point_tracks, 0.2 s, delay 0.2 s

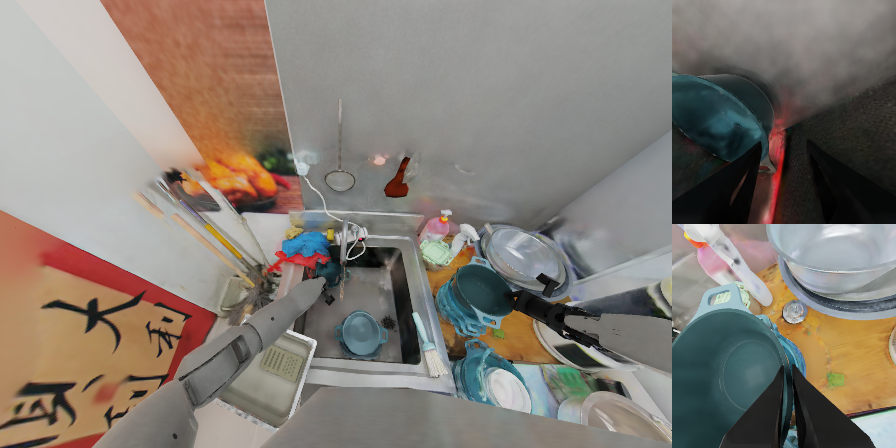R 607 253 659, 4 1 100, 89 45 -4, 9. L -97 333 996, -9 35 93, -71 64 -30, 53. Base. Camera 1092, 0 -62 -79
0: (545.9, 311.9, 0.539)
1: (505.3, 294.2, 0.660)
2: (513.1, 298.1, 0.659)
10: (317.6, 286.0, 0.884)
11: (312.5, 292.1, 0.985)
12: (322.7, 281.9, 1.007)
base: (0.000, 0.000, 0.000)

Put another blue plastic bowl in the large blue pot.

0: (542.9, 312.0, 0.548)
1: (504.6, 295.1, 0.668)
2: (509.9, 297.7, 0.667)
10: (317.6, 285.2, 0.902)
11: (312.6, 291.3, 1.003)
12: (322.7, 281.2, 1.026)
